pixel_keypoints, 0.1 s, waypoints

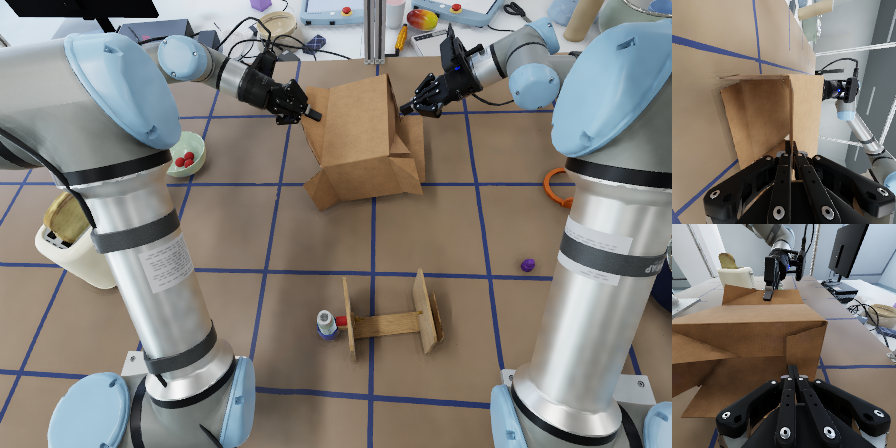R 169 -276 909, -77 27 58, 6 -87 49, 1. L -47 -247 870, 91 38 18, 34 -42 -84, 3. Camera 775, -8 -49 -87

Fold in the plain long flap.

R636298485588338488587332484 L431307498481337502479344495
